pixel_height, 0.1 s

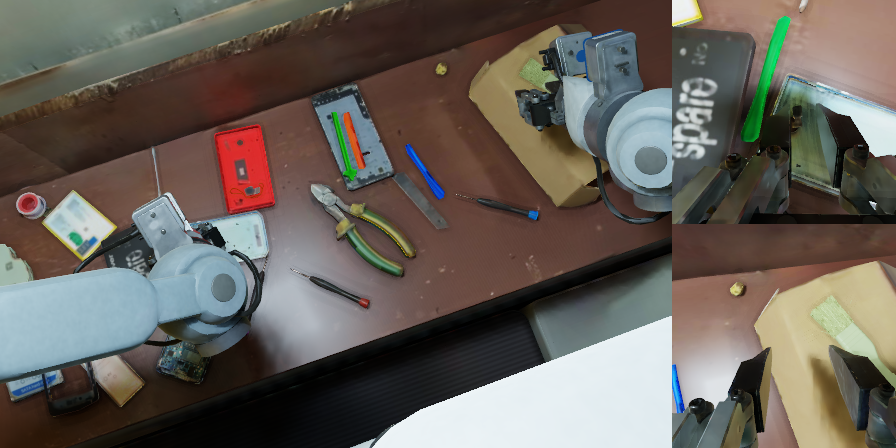R 249 907 394, -15 84 53, 96 0 27, 39. L -203 1009 225, -23 90 37, 85 0 53, 17. Camera 1029, 0 97 24, 100 0 0

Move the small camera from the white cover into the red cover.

R534091122500500500501 L185242011500500500498
